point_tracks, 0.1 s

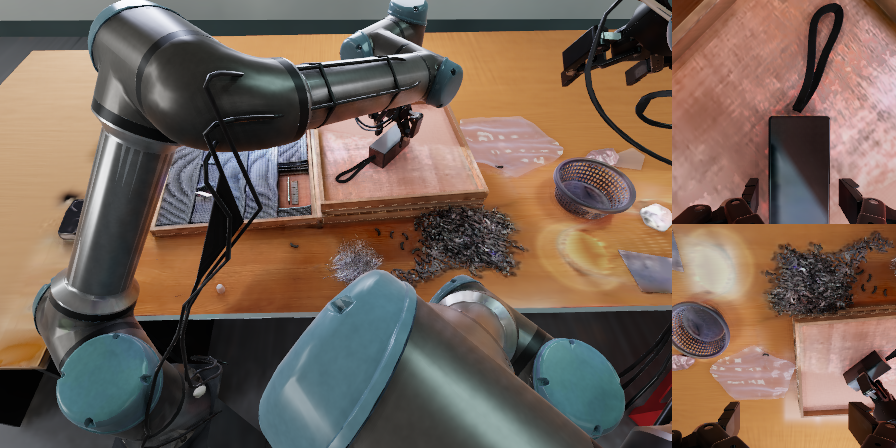R 379 -211 532, 3 13 99, -100 1 3, 87. L 140 -221 933, 1 60 80, -77 -50 39, 68. Camera 728, -1 -60 -80
0: (667.0, 24.2, 0.413)
1: (632.6, 79.0, 0.530)
2: (557.9, 80.5, 0.533)
10: (396.5, 96.9, 0.837)
11: (376.8, 131.1, 0.950)
12: (405.2, 145.2, 0.916)

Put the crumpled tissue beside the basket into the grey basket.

10: (396.6, 96.1, 0.836)
11: (376.8, 130.4, 0.949)
12: (405.3, 144.7, 0.915)
